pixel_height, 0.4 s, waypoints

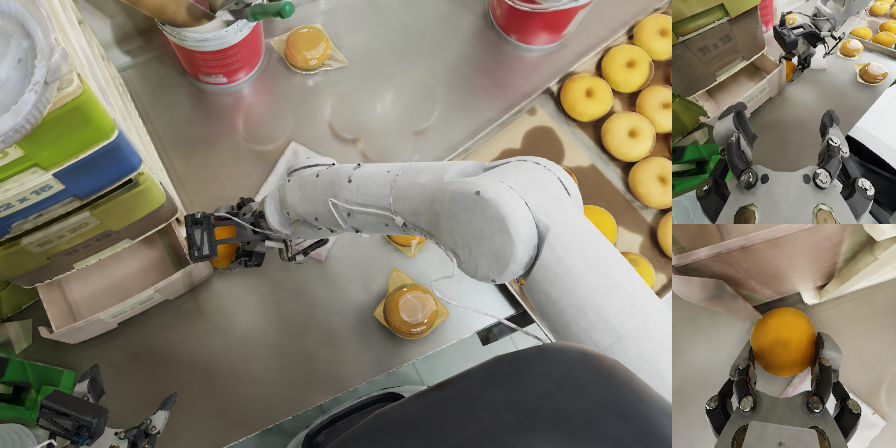R -179 982 258, -64 77 -6, -18 -8 98, 79. L -259 823 26, 27 40 88, 95 1 -30, 91. Camera 1001, 0 96 28, 100 0 0

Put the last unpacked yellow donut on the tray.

R231228069501501501497 L136385178500500500501
